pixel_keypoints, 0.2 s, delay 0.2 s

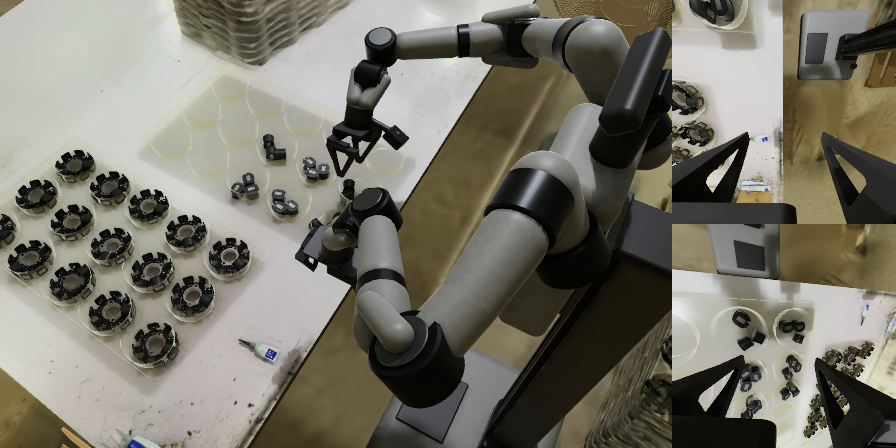R 31 -126 1282, -14 85 50, -45 39 -80, 89. L 1 96 1096, -2 57 82, 87 42 -27, 89. Camera 1110, 0 -58 -82

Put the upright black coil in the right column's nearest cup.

R525354504533408511515447519
